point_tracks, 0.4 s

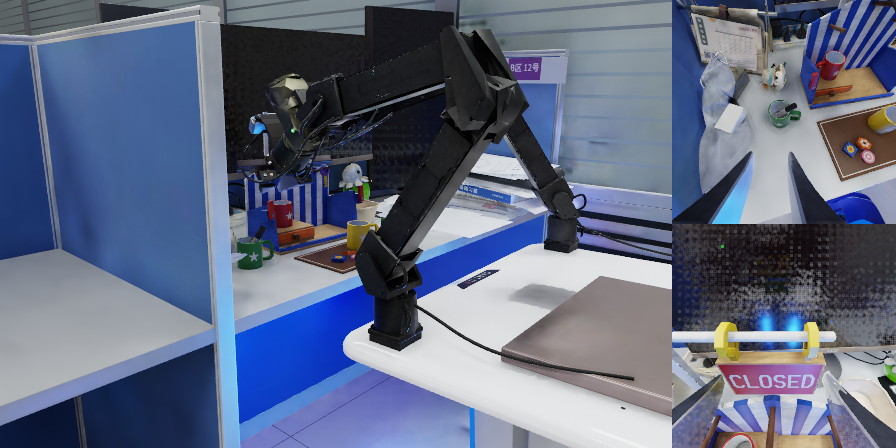R -103 -209 1315, -65 7 75, 74 -16 66, 87. L -115 -64 997, -41 45 79, 85 -11 51, 31. Camera 365, 0 -97 -25
0: (325.0, 124.0, 1.225)
1: (273.6, 135.8, 1.280)
2: (309.7, 133.1, 1.350)
10: (295.3, 150.6, 0.902)
11: (284.3, 186.9, 1.010)
12: (258.1, 189.2, 0.985)

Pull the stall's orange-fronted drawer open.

0: (325.7, 123.3, 1.223)
1: (274.1, 135.2, 1.278)
2: (310.3, 132.6, 1.349)
10: (301.6, 157.4, 0.945)
11: (290.0, 193.5, 1.051)
12: (265.8, 196.4, 1.025)
